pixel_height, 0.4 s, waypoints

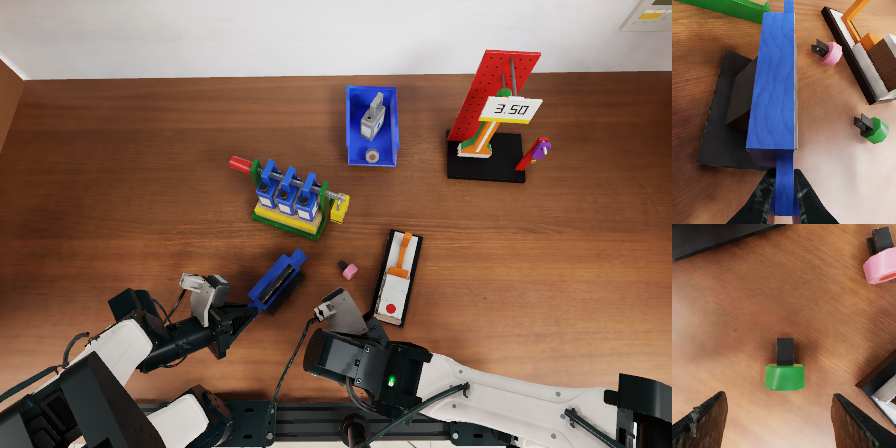R 6 732 86, -26 88 40, 84 1 54, 58. L -164 741 129, 75 50 44, 66 -50 -56, 8. Camera 790, -1 93 37, 100 1 0

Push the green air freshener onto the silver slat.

R341332022500499498499 L250312046497500501492
